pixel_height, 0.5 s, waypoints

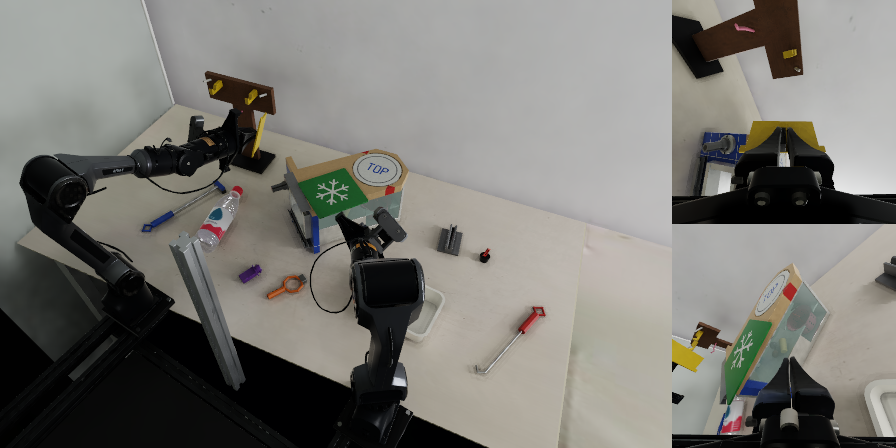R 61 848 734, 0 41 91, 65 70 -31, 0. L -209 727 934, 56 29 78, 29 -95 14, 7. Camera 993, 0 75 66, 100 0 0

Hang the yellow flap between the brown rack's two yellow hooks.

R361228145500500500500 L239103309457469450493
